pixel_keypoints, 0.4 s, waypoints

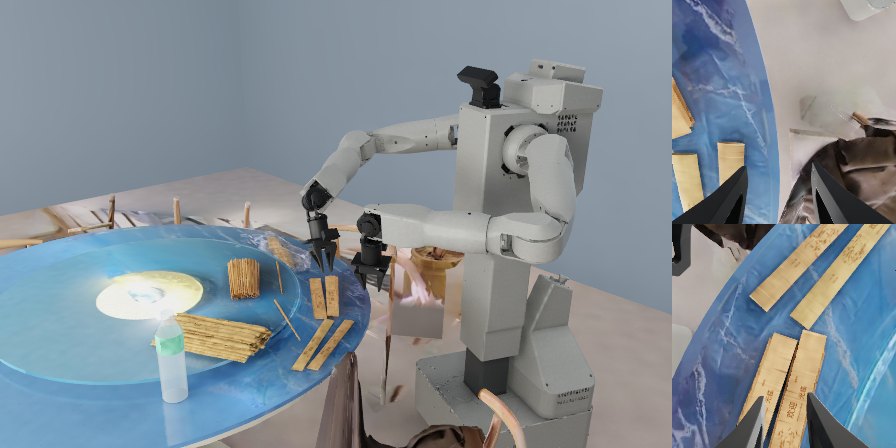R -28 131 1840, 19 97 -14, -93 13 -34, 26. L 103 179 1781, 4 88 47, 95 11 -29, 40. Base. Camera 891, 0 -94 -34

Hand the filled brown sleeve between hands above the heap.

R483507500497564499484568501 L535539500547596499525591501 B520500500
